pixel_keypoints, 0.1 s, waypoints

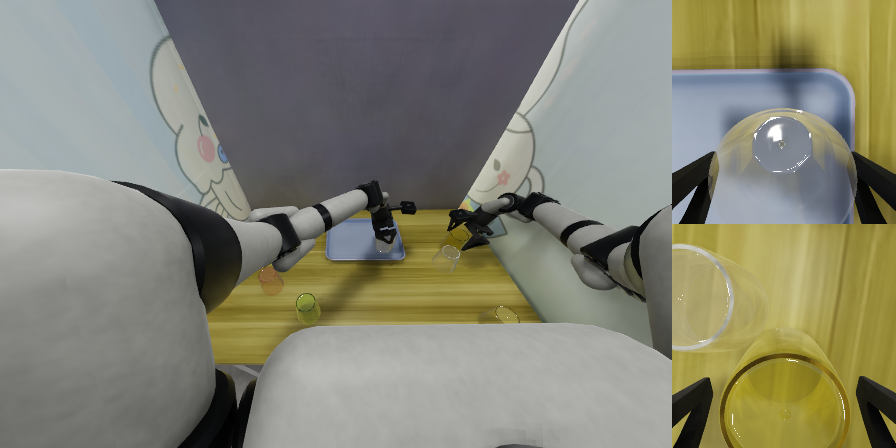R 434 51 707, -36 69 63, -14 -71 69, 89. L 186 31 711, 41 65 64, -3 71 -71, 81. Base. Camera 626, -2 -70 -72

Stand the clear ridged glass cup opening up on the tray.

R647485504629541496610504508 L542478500552522521550504480 B500500501
